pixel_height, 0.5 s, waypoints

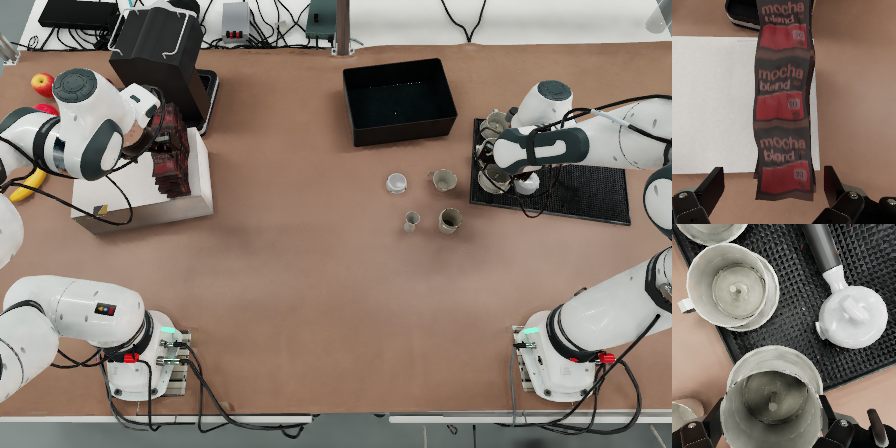R 443 1088 622, -1 100 -1, 85 1 -52, 77. L -445 902 570, -5 97 23, 99 1 16, 84. Camera 1187, -1 92 40, 100 1 0

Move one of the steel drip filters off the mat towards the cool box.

R500175109500501498460 L158156286498500499499
